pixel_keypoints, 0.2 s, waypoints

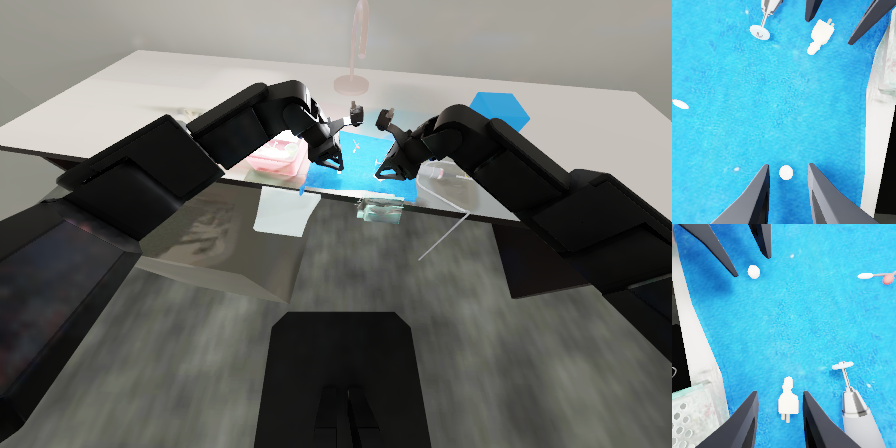R 115 -133 472, -52 19 83, 45 -77 46, 28. L 8 -155 483, 50 40 77, 9 86 -50, 24. Base. Camera 376, 0 -50 -86

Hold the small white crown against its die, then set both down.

R590382501542431497549411504 L475355500504421496502400504 B500500500
